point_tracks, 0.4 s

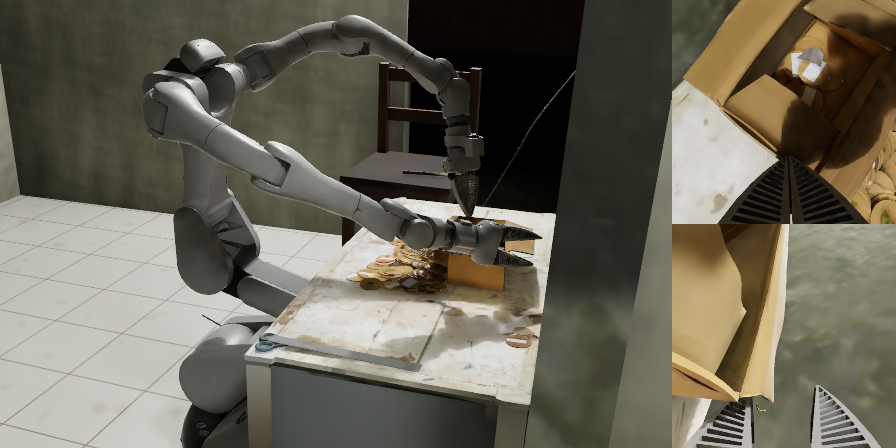R 474 62 1823, 91 15 39, 25 -94 -24, 59. L 369 -33 2085, 13 99 2, -93 13 -35, 0. Camera 796, 0 -94 -34
0: (490.1, 242.7, 1.776)
1: (525.9, 264.5, 1.832)
2: (536.2, 234.4, 1.813)
10: (463.3, 169.2, 2.082)
11: (465.5, 212.5, 2.082)
12: (471.7, 211.6, 2.089)

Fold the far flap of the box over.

0: (490.1, 238.5, 1.771)
1: (525.4, 260.2, 1.829)
2: (536.3, 229.7, 1.808)
10: (462.6, 170.5, 2.083)
11: (464.6, 213.8, 2.083)
12: (470.9, 212.9, 2.090)
